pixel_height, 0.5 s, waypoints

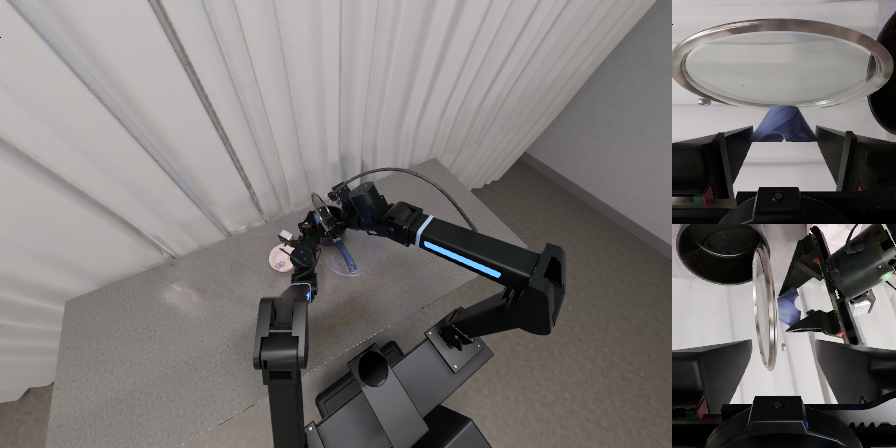R -5 561 358, -57 68 46, -73 -18 -66, 56. L -83 646 414, 5 0 100, 1 100 0, 60. Camera 884, 0 85 52, 100 0 0

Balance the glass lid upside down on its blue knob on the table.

R333218310500500500480 L312219239500500500459
